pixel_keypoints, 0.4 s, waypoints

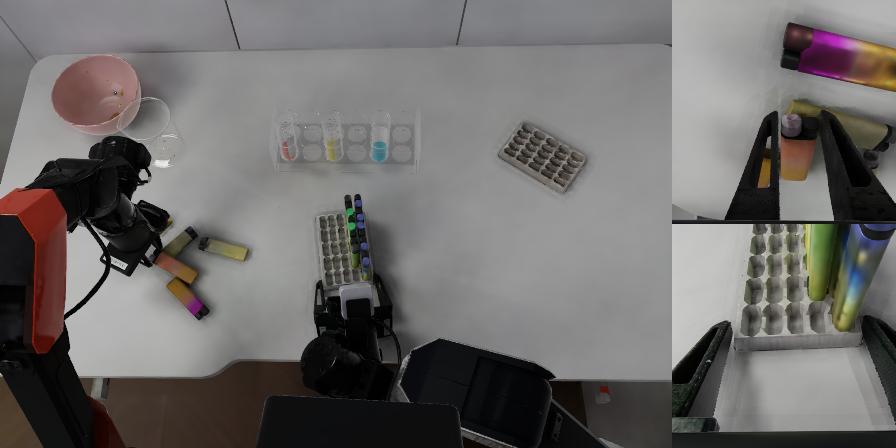R 19 92 891, -10 -70 70, 99 -11 2, 78. L -284 47 914, 6 40 92, 45 -83 33, 22. Camera 868, -4 -40 -92

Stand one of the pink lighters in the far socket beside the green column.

R522691500485595500540586500 L277479448313521451306538459
